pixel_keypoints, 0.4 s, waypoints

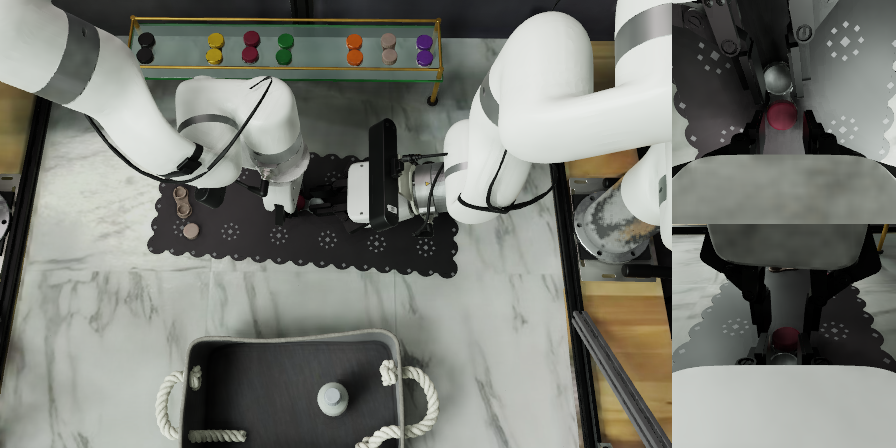R -29 -38 1026, -94 10 33, 2 -94 34, 22. L -75 -40 1030, 1 34 94, -19 93 -33, 35. Camera 978, -1 -34 -94

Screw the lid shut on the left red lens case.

R552454500483480501483452499 L448426497462489498448452496
